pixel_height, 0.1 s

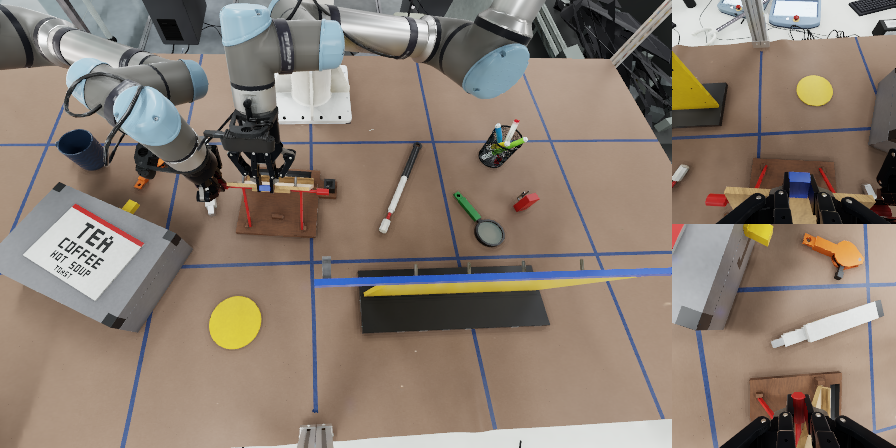R -250 659 396, 4 98 20, 3 -20 98, 16. L -126 595 358, -1 92 -39, -100 0 3, 25. Camera 804, 4 91 41, 100 -5 0

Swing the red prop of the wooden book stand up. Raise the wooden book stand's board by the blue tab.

R219186146500500500484 L266187208500500500475
